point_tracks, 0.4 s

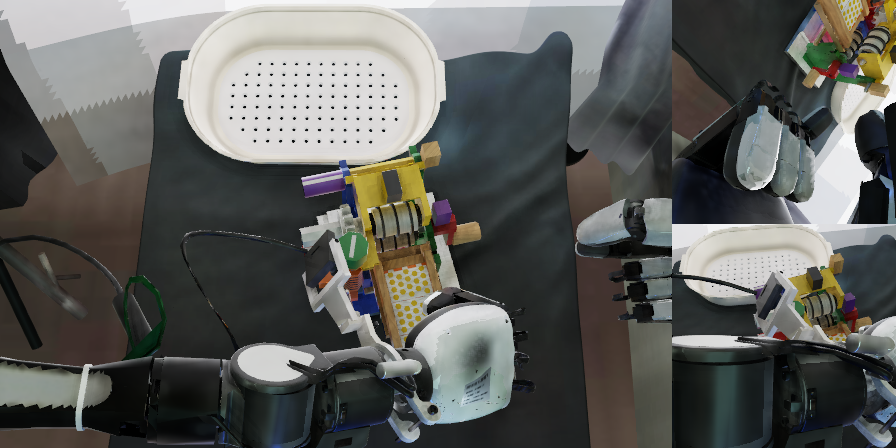R 230 15 693, -89 -30 33, -22 -36 -91, 20, tips 15 98 80, 17 51 84, 20 76 14, 36 76 4, 53 77 -6. L 92 117 732, 9 47 88, 98 -20 0, 73, tips 41 -120 64, 38 -22 69, 22 -65 6, 36 -66 -10, 51 -64 -22. Camera 843, -2 -37 -93
0: (731.8, 284.4, 0.653)
1: (588.7, 248.2, 0.712)
2: (592.5, 233.2, 0.675)
3: (0.015, 0.098, 0.080)
4: (0.017, 0.051, 0.084)
5: (0.020, 0.076, 0.014)
6: (0.036, 0.076, 0.004)
7: (0.053, 0.077, -0.006)
10: (434.5, 298.5, 0.627)
11: (479.5, 337.1, 0.732)
12: (384.5, 356.5, 0.732)
13: (0.041, -0.120, 0.064)
14: (0.038, -0.022, 0.069)
15: (0.022, -0.065, 0.006)
16: (0.036, -0.066, -0.010)
17: (0.051, -0.064, -0.022)

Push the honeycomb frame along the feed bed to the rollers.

0: (707.8, 303.4, 0.650)
1: (566.8, 258.8, 0.691)
2: (569.6, 252.4, 0.672)
3: (0.017, 0.087, 0.076)
4: (0.017, 0.061, 0.079)
10: (419.9, 249.9, 0.596)
11: (471.5, 291.2, 0.698)
12: (400.4, 311.0, 0.705)
13: (0.042, -0.111, 0.063)
14: (0.039, -0.029, 0.067)
